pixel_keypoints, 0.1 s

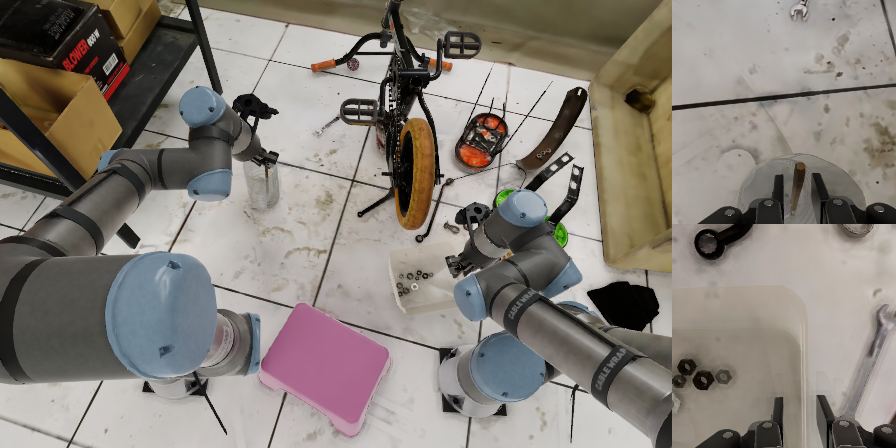R 309 119 1011, -12 49 87, 98 -10 19, 26. L -179 -153 1012, 19 17 97, 92 31 -24, 22. Camera 978, 2 -47 -88

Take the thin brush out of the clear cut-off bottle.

R644541501614573501633570502 L409384502435413503422407501
